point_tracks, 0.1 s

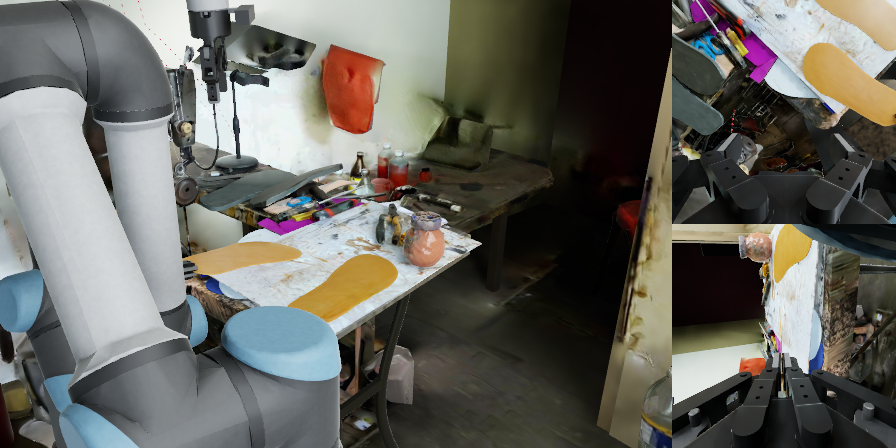R -249 77 1076, 57 -9 82, -18 96 22, 3. L -225 -248 1240, 4 91 42, 1 42 -91, 85. Camera 596, 0 -92 -40
0: (124.8, 281.7, 0.977)
1: (186.2, 263.8, 1.073)
2: (184.4, 276.7, 1.078)
10: (210.9, 29.0, 1.189)
11: (213.7, 100.8, 1.192)
12: (222.4, 87.7, 1.287)

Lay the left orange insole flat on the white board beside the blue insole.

0: (123.6, 278.8, 0.975)
1: (185.3, 260.8, 1.070)
2: (183.9, 272.2, 1.075)
